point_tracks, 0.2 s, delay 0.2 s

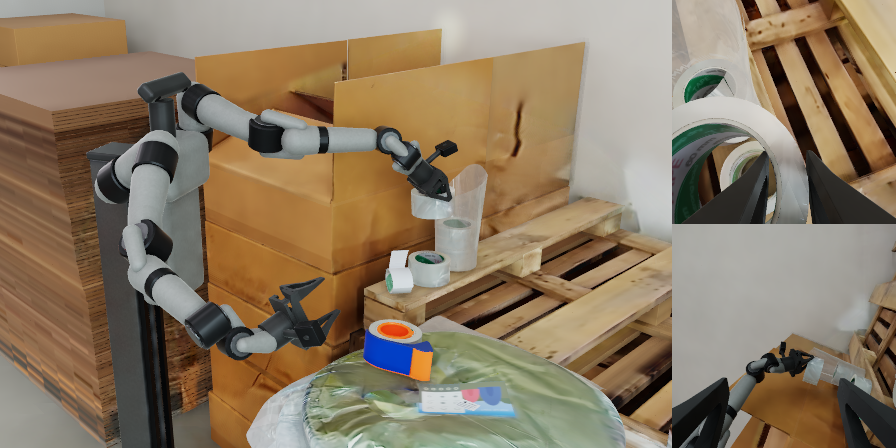R -18 135 1455, 77 -50 40, 40 86 31, 68. L 278 -72 2011, 66 54 53, 40 34 -85, 24. Camera 874, 0 -94 -34
0: (274.0, 333.5, 1.407)
1: (316.4, 277.2, 1.441)
2: (335.7, 317.3, 1.468)
10: (416.8, 168.6, 1.947)
11: (449.7, 198.5, 1.992)
12: (440.7, 193.2, 2.029)

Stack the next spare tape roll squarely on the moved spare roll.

0: (274.0, 333.6, 1.407)
1: (316.4, 277.3, 1.441)
2: (335.8, 317.4, 1.469)
10: (418.1, 191.4, 1.965)
11: (445.9, 221.0, 2.021)
12: (442.0, 217.8, 2.039)
